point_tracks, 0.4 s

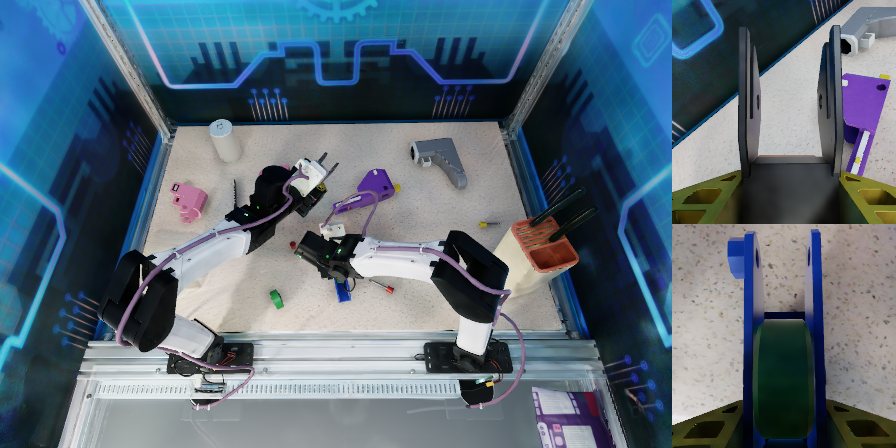R 2 97 974, -4 4 100, 98 -19 5, 33. L -54 -107 918, 49 -48 73, 73 68 -4, 40. Camera 951, -2 -49 -87
0: (339.1, 264.7, 0.855)
1: (327.0, 263.6, 0.973)
2: (346.9, 259.6, 0.976)
10: (284.9, 201.8, 0.831)
11: (322.6, 188.5, 0.917)
12: (304.8, 171.9, 0.920)

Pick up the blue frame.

0: (338.2, 259.9, 0.835)
1: (327.3, 257.6, 0.953)
2: (342.6, 254.9, 0.956)
10: (284.9, 201.8, 0.831)
11: (320.8, 186.7, 0.917)
12: (306.7, 173.6, 0.919)
